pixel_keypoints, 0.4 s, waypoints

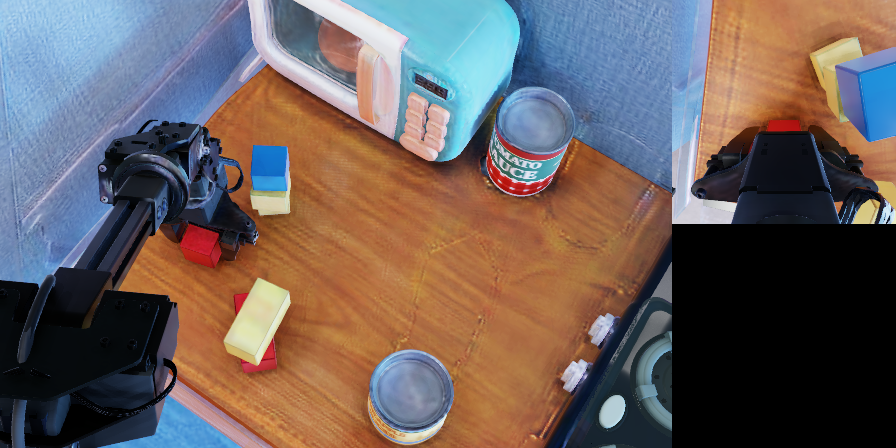R -115 9 827, 0 39 92, 94 31 -14, 41. Camera 781, 0 -41 -91

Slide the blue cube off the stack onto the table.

R344396467328475473405512471
